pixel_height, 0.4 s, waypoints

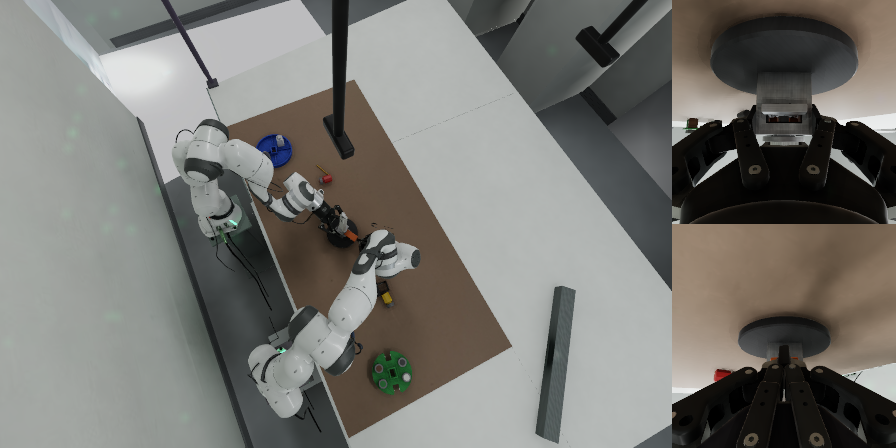R 109 1385 365, -55 73 40, -59 -1 -80, 0. L 26 1392 425, 66 56 -50, 60 1 80, 55. Camera 1453, 0 95 31, 100 0 0

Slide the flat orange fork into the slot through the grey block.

R359242066500501499499 L341229061500500500460
